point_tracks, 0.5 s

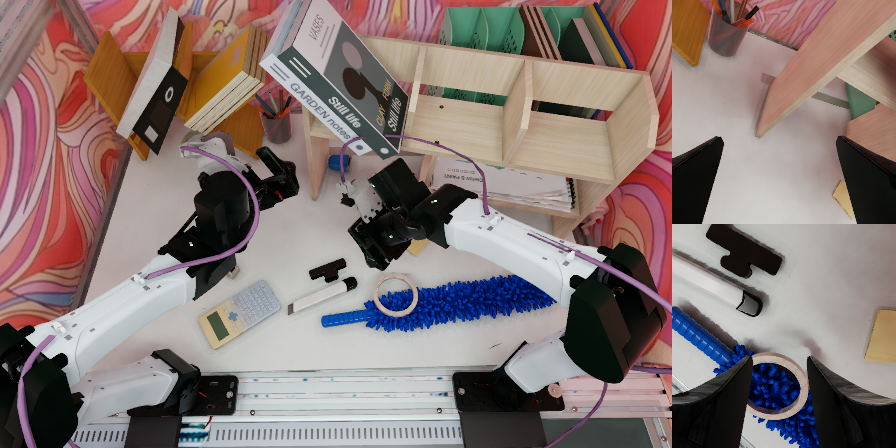R 79 58 815, -43 23 87, 63 -61 47, 45. L -127 -96 762, 10 -75 65, 88 -25 -41, 93. Camera 849, -1 -50 -86
0: (411.1, 241.7, 0.710)
1: (365.9, 264.0, 0.799)
2: (385.1, 242.8, 0.830)
10: (253.4, 220.5, 0.683)
11: (293.5, 163.4, 0.738)
12: (244.5, 181.5, 0.785)

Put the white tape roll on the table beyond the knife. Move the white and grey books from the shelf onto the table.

0: (442.0, 247.6, 0.701)
1: (383.2, 266.2, 0.774)
2: (395.3, 239.2, 0.806)
10: (282.4, 207.0, 0.629)
11: (323.2, 138.3, 0.661)
12: (275.9, 162.0, 0.728)
